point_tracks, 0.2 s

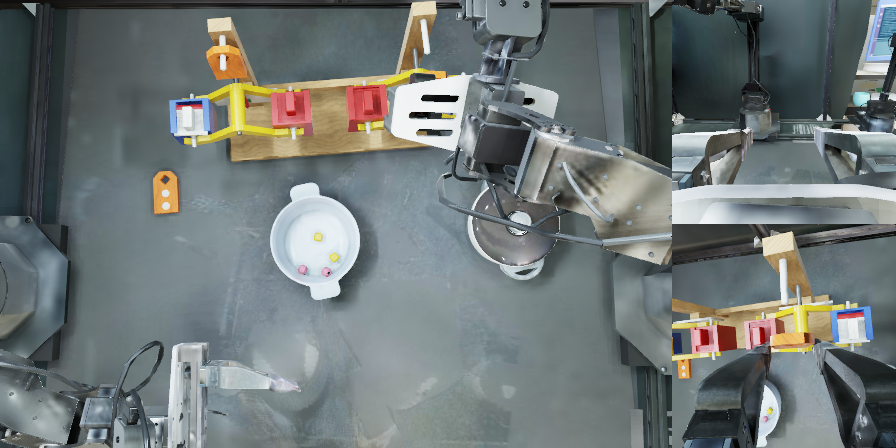R 99 -136 623, -21 -45 87, 97 0 24, 33. L -46 192 592, 100 0 -1, 0 99 -11, 54. Camera 857, -1 -12 -99
0: (481.5, 127.9, 0.519)
1: (407.8, 90.2, 0.617)
2: (456.4, 92.7, 0.630)
10: (165.3, 421.7, 0.593)
11: (288.4, 460.8, 0.587)
12: (288.8, 382.8, 0.596)

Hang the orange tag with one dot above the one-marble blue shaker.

0: (479.1, 117.1, 0.518)
1: (419.3, 82.6, 0.620)
2: (437.4, 83.7, 0.625)
10: (165.2, 421.8, 0.593)
11: (288.2, 461.3, 0.588)
12: (288.7, 382.6, 0.596)
